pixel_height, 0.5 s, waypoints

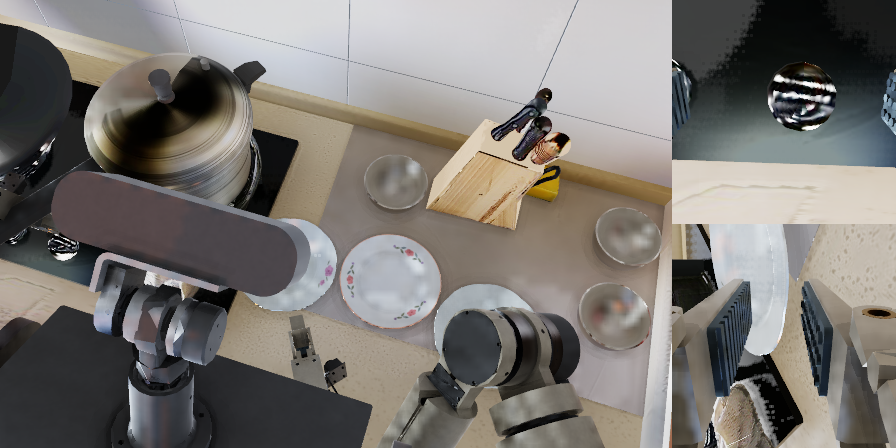R -57 945 298, -19 52 84, 12 86 -50, 22. L -472 916 469, 10 96 26, 96 -2 -27, 76. Camera 999, 0 89 45, 100 0 0

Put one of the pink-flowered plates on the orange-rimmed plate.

R294306029499501501499
